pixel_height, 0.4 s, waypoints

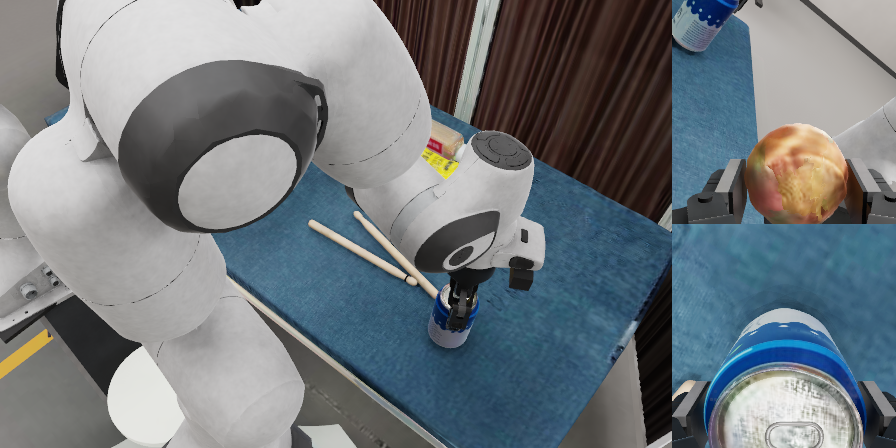R 185 792 472, 0 100 -1, -21 0 -98, 63. L -121 691 746, 40 30 -87, -57 -66 -49, 44. Camera 889, 0 78 62, 100 0 0

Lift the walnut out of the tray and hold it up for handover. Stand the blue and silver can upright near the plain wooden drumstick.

R453308092501498500522 L291111234462485477460
